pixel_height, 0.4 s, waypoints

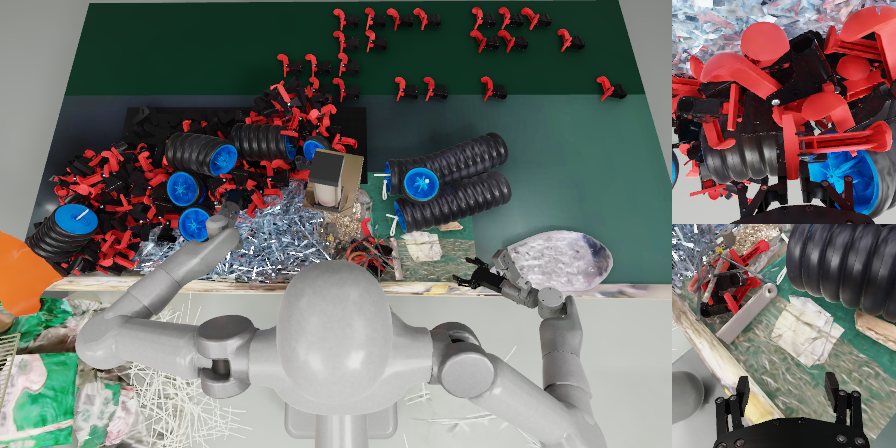R 387 1150 210, -68 56 48, 65 15 74, 71. L -324 1096 465, 0 64 77, -100 -1 0, 11. Camera 1281, -1 95 30, 100 1 0

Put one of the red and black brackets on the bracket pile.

R464269131500500500500 L242190178500500500525
